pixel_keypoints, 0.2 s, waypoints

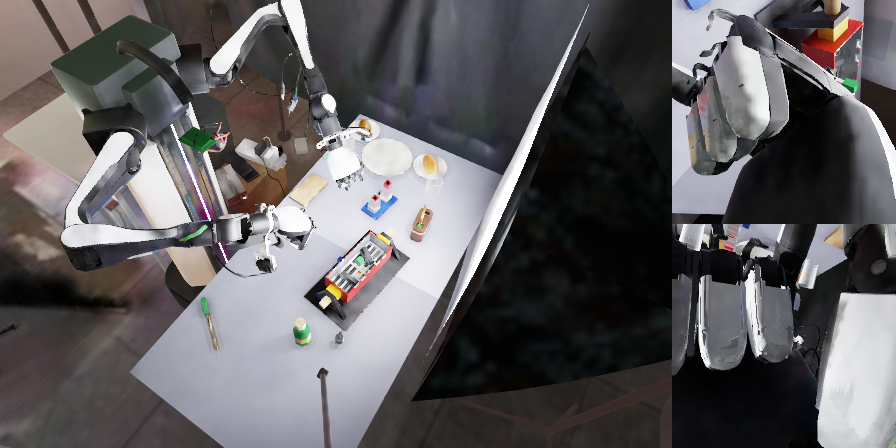R -134 47 1188, -21 21 95, -88 38 -28, 21, tips 33 93 71, 35 45 76, 22 74 4, 40 70 -7, 51 71 -24. L 33 -156 1388, -26 41 87, 32 89 -33, 19, tips 36 -91 81, 36 -45 82, 20 -70 21, 33 -71 6, 48 -69 -7. Camera 1161, 0 -56 -83

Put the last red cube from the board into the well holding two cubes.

R457513500460520501444531499t500500500i500501500 L524402481518436487515429483
